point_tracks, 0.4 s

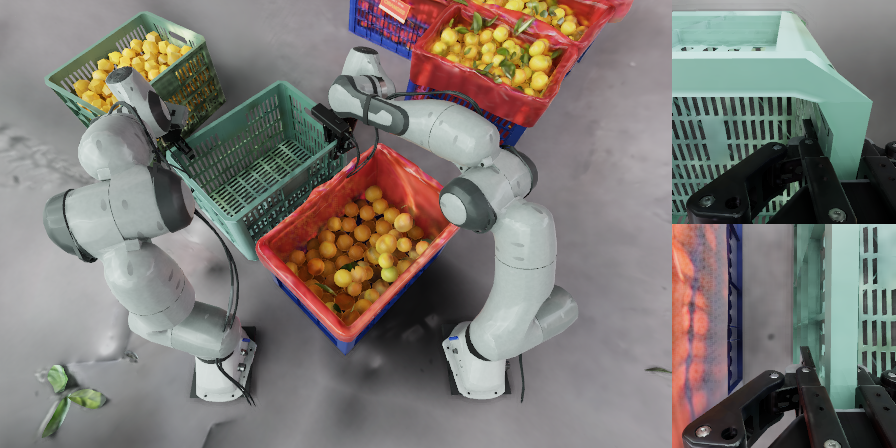R -6 -228 1154, -25 64 72, -70 -64 33, 17. L -483 -230 1156, 10 38 92, -70 -63 34, 17. Camera 1163, 0 -46 -89
0: (343.7, 123.4, 1.067)
1: (338.1, 157.7, 1.148)
2: (330.3, 151.3, 1.160)
10: (169.4, 131.6, 1.045)
11: (186.0, 150.9, 1.162)
12: (192.3, 157.3, 1.149)

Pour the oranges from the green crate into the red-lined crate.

0: (342.9, 122.0, 1.064)
1: (341.4, 159.6, 1.140)
2: (325.8, 146.7, 1.164)
10: (169.7, 131.9, 1.044)
11: (183.4, 148.3, 1.167)
12: (195.8, 161.2, 1.141)
